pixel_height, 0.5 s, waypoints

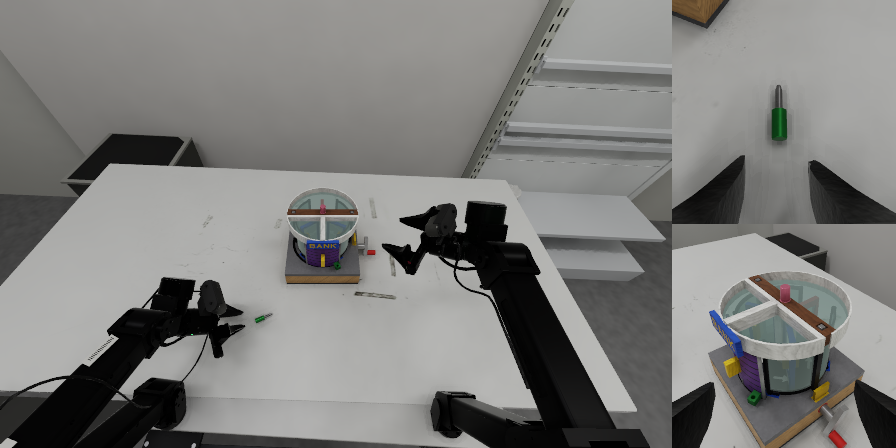R 151 484 380, -76 38 53, 57 0 82, 87. L -222 692 254, 61 73 31, 46 -1 -89, 37. Camera 739, 3 77 64, 100 -3 0

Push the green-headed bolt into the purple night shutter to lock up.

R396234254500500500501 L240320051501502497501
